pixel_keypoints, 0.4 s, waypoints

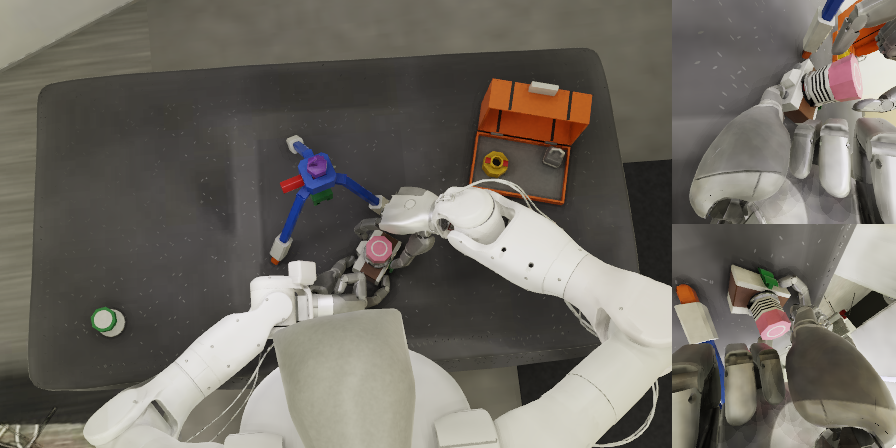R 88 44 1482, -25 48 84, 70 69 -18, 64, tips -56 -60 199, -53 -135 198, -23 -77 97, -4 -81 91, 15 -88 82. L 59 85 1536, 49 -72 50, 86 49 -14, 60, tips -51 64 200, -50 137 199, -21 75 100, -1 76 94, 18 83 84. Camera 1538, 0 -24 -97

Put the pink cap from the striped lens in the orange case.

R567490502537523500556551504t504490499i504511499 L500637500544577501517553499t500500500i500499500m500500500r500500500
